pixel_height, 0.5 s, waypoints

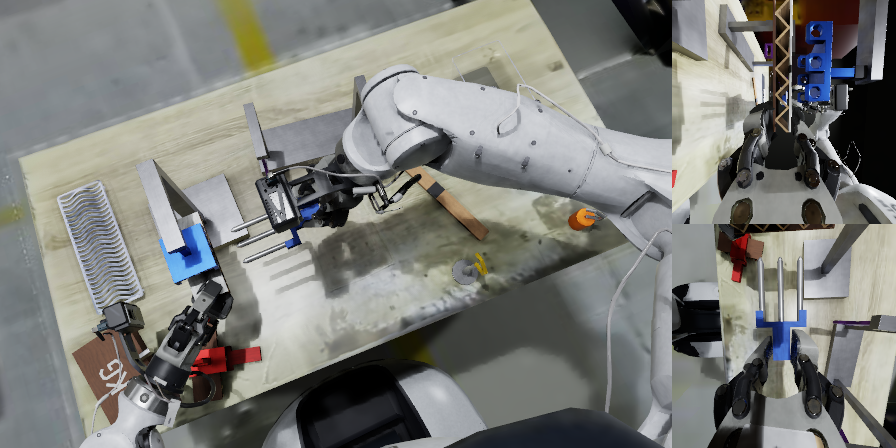R -46 718 210, -52 82 -23, -39 2 92, 25. L -177 727 99, 44 2 90, 2 -100 1, 20. Camera 908, 0 96 26, 100 0 0

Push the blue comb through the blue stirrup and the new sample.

R293209223501497501475 L214290181500500500480
